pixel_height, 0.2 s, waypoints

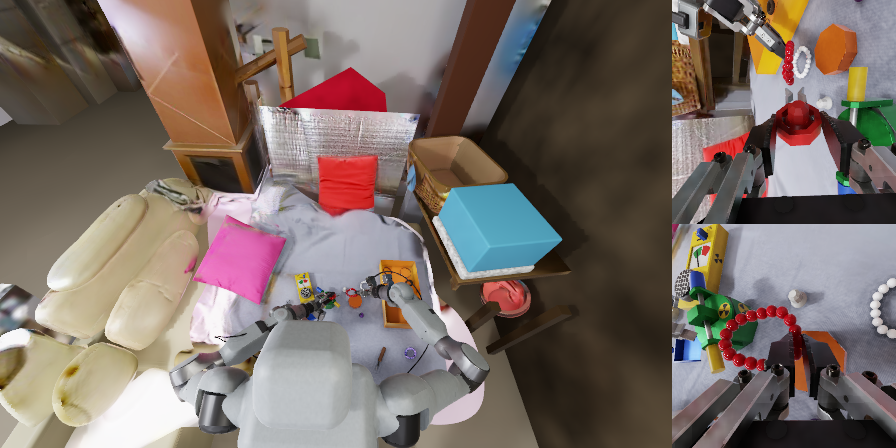R 131 1241 586, -56 76 34, 82 44 37, 11. L 1 1195 543, 69 43 59, -23 90 -38, 36. Camera 1330, 1 76 65, 100 -2 0

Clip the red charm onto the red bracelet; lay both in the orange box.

R357293089499500500489 L336296133503502502464
